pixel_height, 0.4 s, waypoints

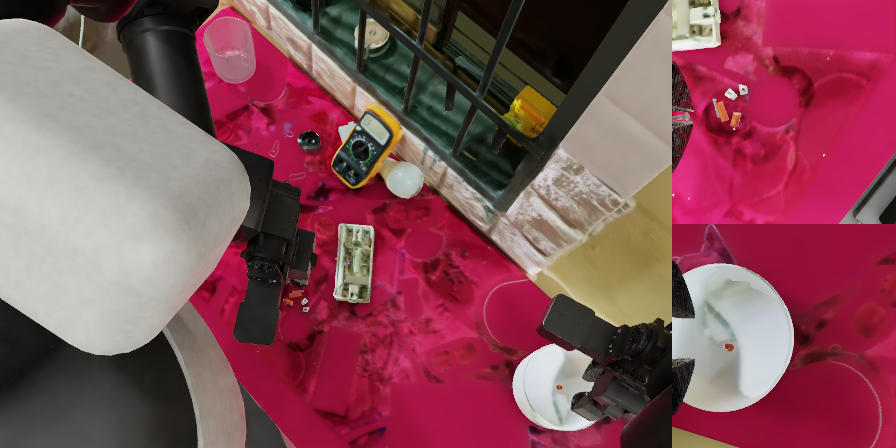R 341 832 67, 1 100 0, 52 0 85, 28. L -70 857 228, 0 100 0, -98 0 18, 5. Camera 939, 0 94 35, 100 0 0

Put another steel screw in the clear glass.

R480352095500513500501 L265185094500472500495
